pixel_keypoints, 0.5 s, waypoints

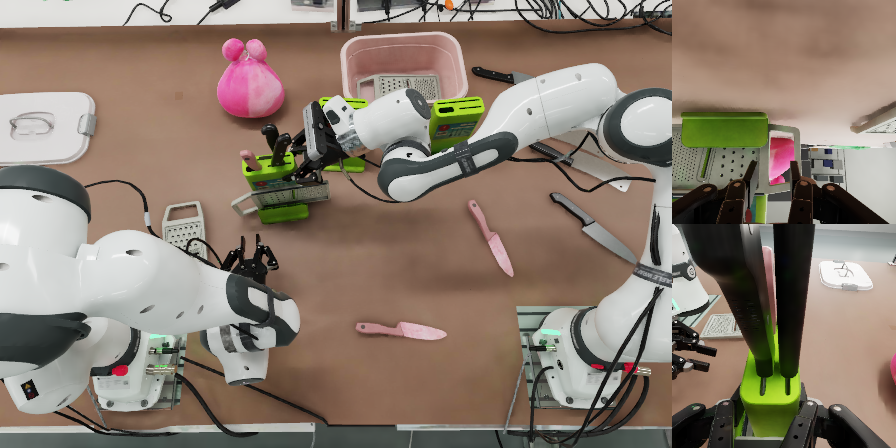R -117 -134 954, -79 28 55, -13 -95 30, 49. L -214 41 994, -11 -76 64, -99 13 -1, 31. Camera 1035, -1 -32 -95

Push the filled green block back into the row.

R468367517430403517429388505 L413586500404527500426523500
